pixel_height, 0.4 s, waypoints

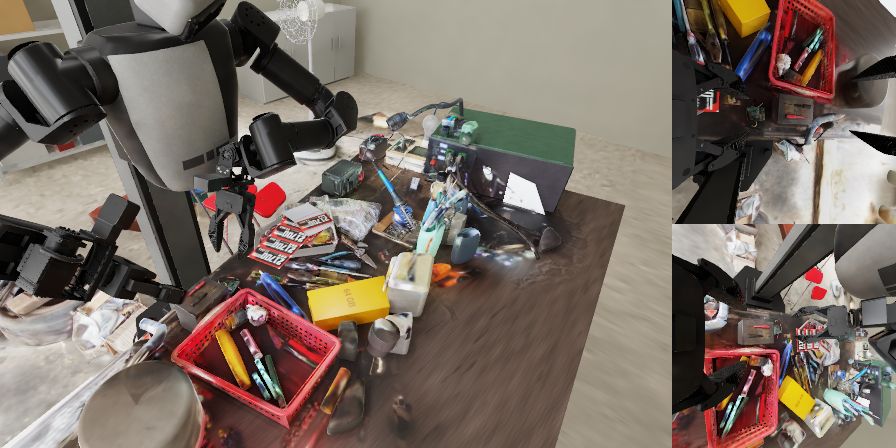R -329 581 543, 32 77 55, 86 0 -51, 92. L -266 649 717, -18 90 -40, -91 1 42, 62. Camera 733, 0 61 79, 100 -1 0

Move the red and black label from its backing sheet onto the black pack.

R174286153500500500500 L270243057513547476501
